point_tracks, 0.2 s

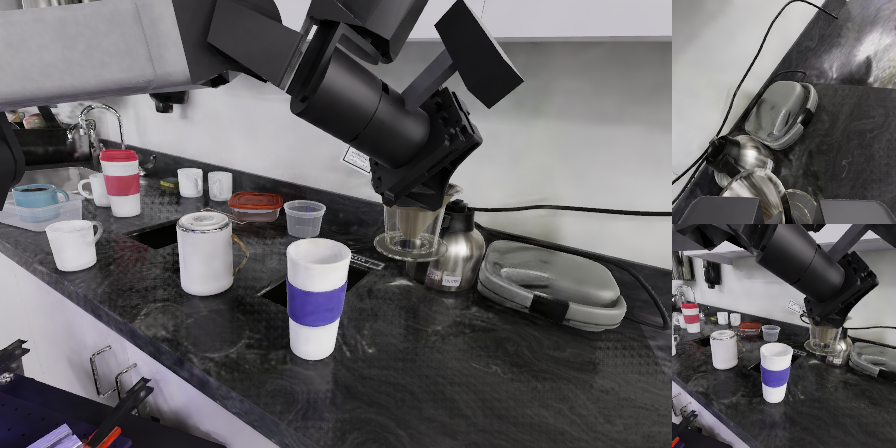R 106 -27 372, 79 31 52, 7 81 -58, 7. Camera 348, 8 -94 -34
0: (348.0, 156.0, 0.309)
1: (427.4, 191.5, 0.380)
2: (433.0, 209.9, 0.364)

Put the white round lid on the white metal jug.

0: (297.4, 100.5, 0.296)
1: (390.9, 146.3, 0.365)
2: (394.4, 159.1, 0.353)
